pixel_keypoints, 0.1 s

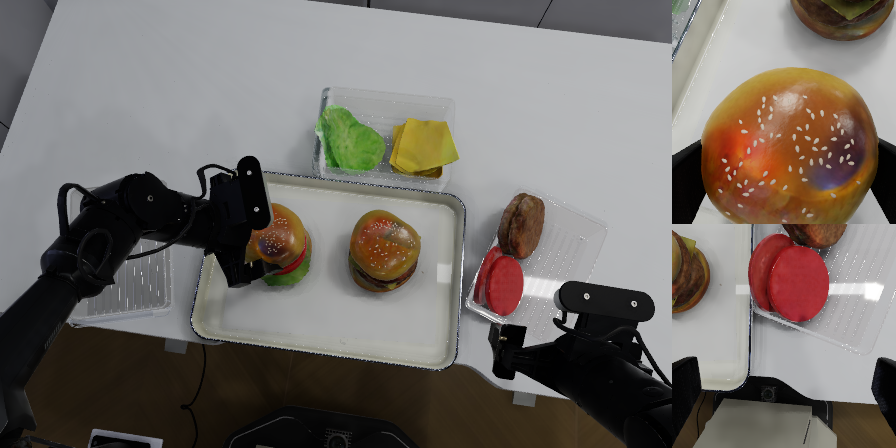R 228 129 580, -9 -11 99, 98 16 11, 99. L -95 17 709, 50 15 85, 23 93 -29, 86. Camera 755, 0 -31 -95

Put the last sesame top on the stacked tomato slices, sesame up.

R769742500652662500756685500 L371501519440572516426470515
